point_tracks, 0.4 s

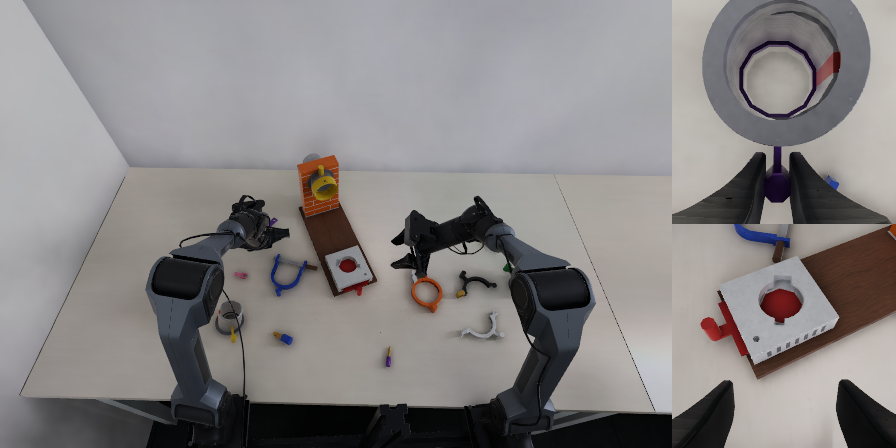R 152 72 942, -69 34 64, 11 -82 56, 60. L -204 54 1025, -7 27 96, 98 -17 12, 13. Camera 929, 0 -57 -82
0: (438.2, 237.8, 0.865)
1: (396.4, 267.3, 0.919)
2: (397.1, 239.4, 0.964)
10: (255.0, 232.8, 0.910)
11: (266.9, 242.8, 1.027)
12: (254.8, 244.9, 1.023)

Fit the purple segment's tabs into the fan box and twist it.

0: (438.1, 237.8, 0.865)
1: (396.3, 267.4, 0.919)
2: (397.1, 239.4, 0.964)
10: (281.7, 234.5, 0.887)
11: (290.3, 244.4, 1.004)
12: (282.8, 245.1, 1.003)
